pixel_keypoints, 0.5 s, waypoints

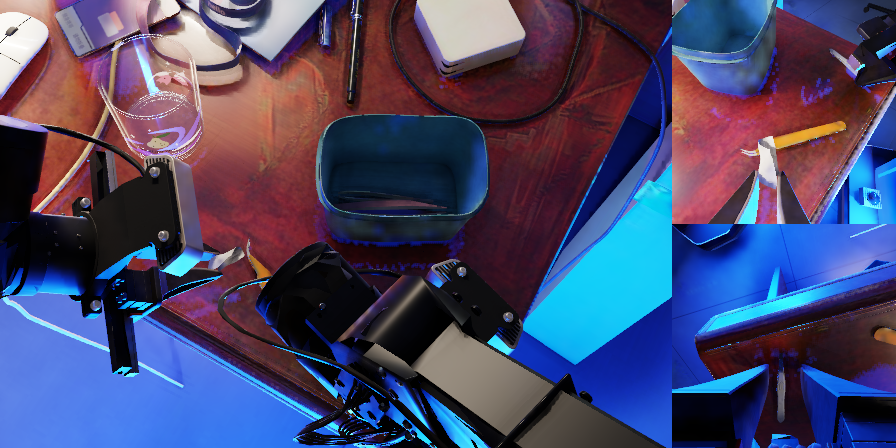R 46 133 674, 9 24 97, -69 -69 23, 24. L -102 31 668, 78 8 62, 19 91 -36, 12. Camera 689, 4 -36 -93

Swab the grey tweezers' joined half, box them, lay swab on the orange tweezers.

R554741503572774505545733500 L218547500372585501366536499
